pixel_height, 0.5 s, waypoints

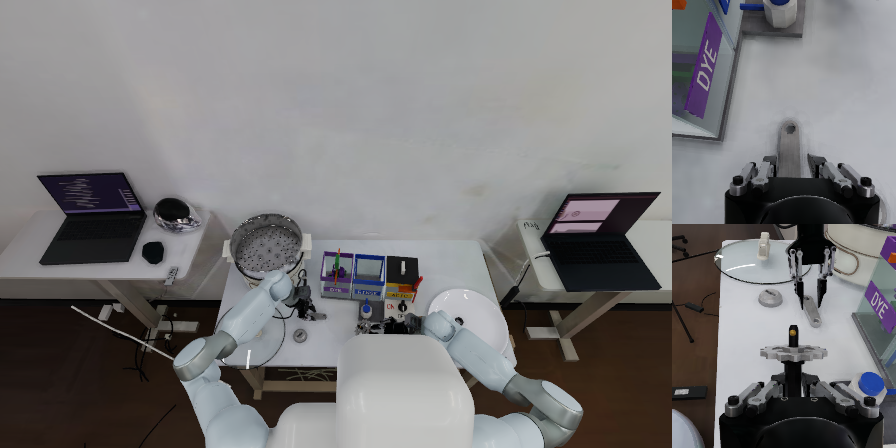R 109 1246 507, -75 63 21, 21 -7 98, 20. L -102 1312 602, 37 93 5, -1 6 -100, 37. Camera 1339, -1 77 64, 100 1 0

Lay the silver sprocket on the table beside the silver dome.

R335329102493479518480 L315318124496509455545
